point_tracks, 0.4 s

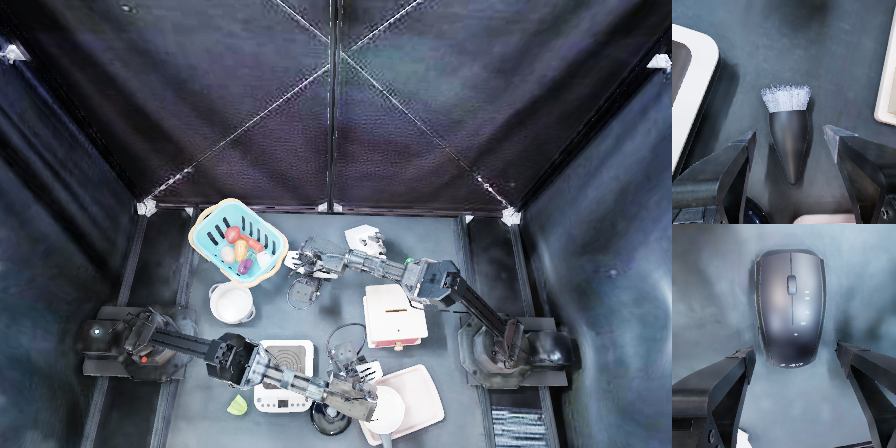R -67 150 1264, -4 43 90, -96 -26 8, 62. L 19 373 1151, -24 -16 96, 92 -34 18, 52. Camera 1240, 3 -44 -90
0: (313.2, 260.5, 1.156)
1: (326.7, 278.6, 1.261)
2: (300.0, 271.0, 1.267)
10: (355.8, 386.1, 1.037)
11: (355.2, 357.3, 1.158)
12: (330.5, 368.1, 1.145)

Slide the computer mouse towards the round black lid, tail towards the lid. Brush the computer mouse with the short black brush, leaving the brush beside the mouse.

0: (313.9, 263.3, 1.173)
1: (327.8, 281.0, 1.278)
2: (301.5, 273.7, 1.285)
10: (355.0, 384.4, 1.060)
11: (353.5, 356.3, 1.181)
12: (329.6, 367.0, 1.167)
